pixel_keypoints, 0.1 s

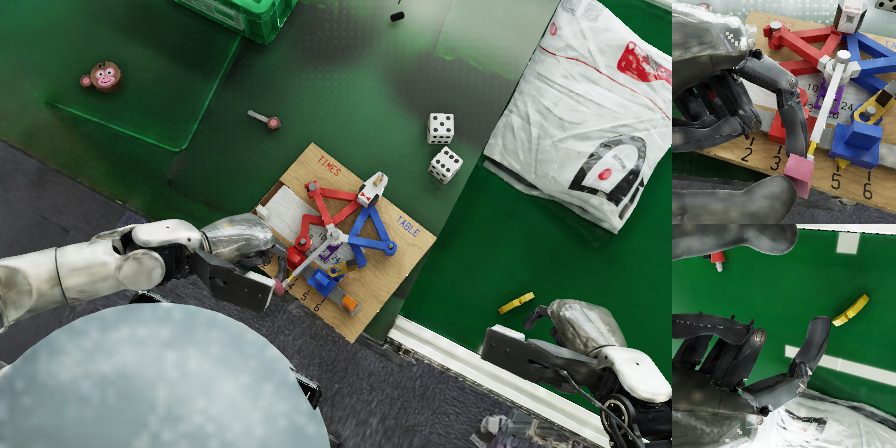R 276 174 1005, -28 41 87, 7 -90 44, 43, tips 94 93 104, 39 152 136, 15 103 70, -4 109 76, -20 104 68. L -94 90 1089, 44 66 61, -70 67 -22, 11, tips 91 -112 95, 40 -131 129, 15 -102 70, -3 -112 70, -17 -107 70. Camera 1157, 0 -27 -96

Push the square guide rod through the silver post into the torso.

R742646500695712501692652499t500501500i500501500m500500500 L399509500436592501445578499t500500500m500500500
